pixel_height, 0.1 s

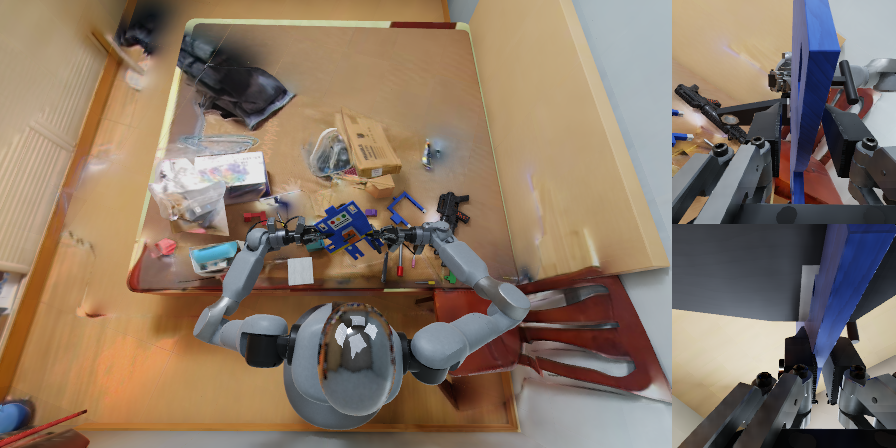R 136 1088 326, -100 -5 1, 2 -56 -83, 8. L -7 1079 329, 99 -9 8, 2 -56 -83, 29. Camera 1454, 1 95 32, 100 -1 0

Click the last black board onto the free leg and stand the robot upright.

R367234366500500500492 L334232378500500500501
